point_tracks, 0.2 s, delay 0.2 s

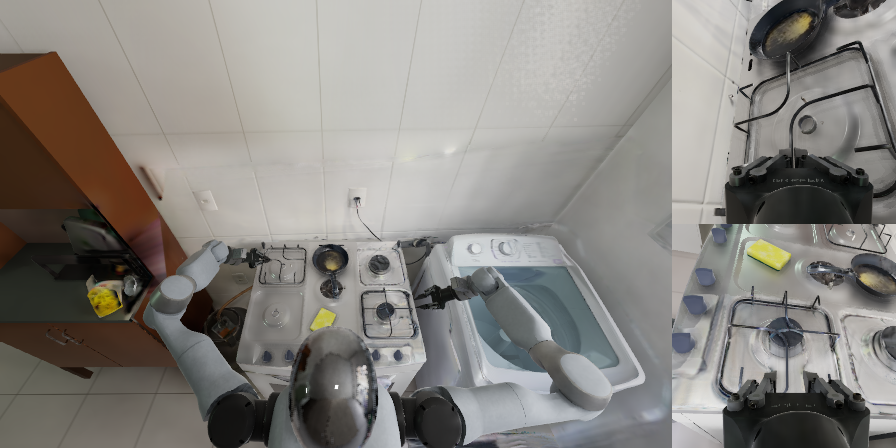R 329 325 1117, -64 43 64, -1 -83 56, 31. L -318 176 1328, 57 20 80, 1 97 -25, 5. Camera 1136, 0 -70 -72
0: (442.5, 295.8, 1.041)
1: (417.6, 309.9, 1.103)
2: (415.4, 297.5, 1.132)
10: (250.3, 257.7, 1.233)
11: (270.5, 262.8, 1.325)
12: (270.7, 257.7, 1.332)

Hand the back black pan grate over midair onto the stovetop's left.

0: (442.8, 296.2, 1.042)
1: (417.9, 310.2, 1.104)
2: (415.8, 297.9, 1.133)
10: (251.3, 259.6, 1.246)
11: (271.2, 263.8, 1.339)
12: (271.4, 259.7, 1.344)
